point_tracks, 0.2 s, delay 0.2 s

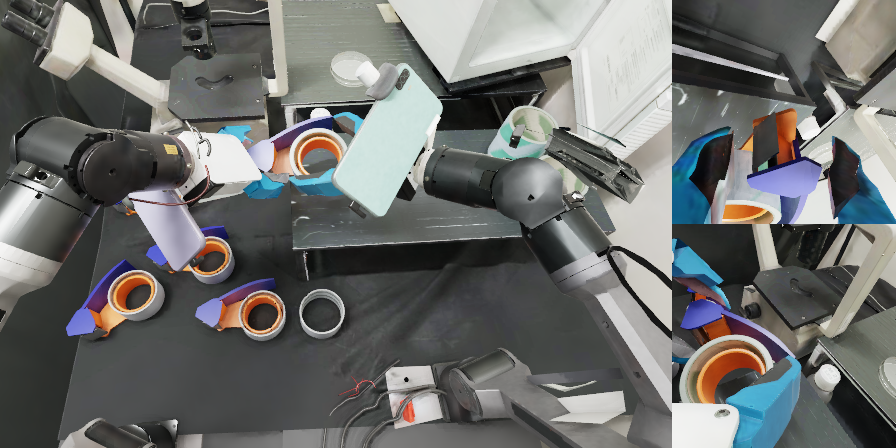R -25 -109 547, -71 -31 63, 52 -84 17, 103. L -113 -99 582, 25 -17 95, -59 -81 1, 60. Camera 714, 7 -47 -88
0: (382.9, 168.8, 0.471)
1: (297.4, 185.0, 0.536)
2: (340.9, 119.0, 0.557)
10: (224.2, 162.4, 0.467)
11: (250.5, 141.3, 0.582)
12: (280.0, 182.2, 0.581)

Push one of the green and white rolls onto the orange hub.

0: (382.0, 175.5, 0.448)
1: (303.8, 191.0, 0.522)
2: (323.9, 138.7, 0.529)
10: (224.2, 162.4, 0.467)
11: (257.1, 150.4, 0.582)
12: (273.4, 173.0, 0.581)
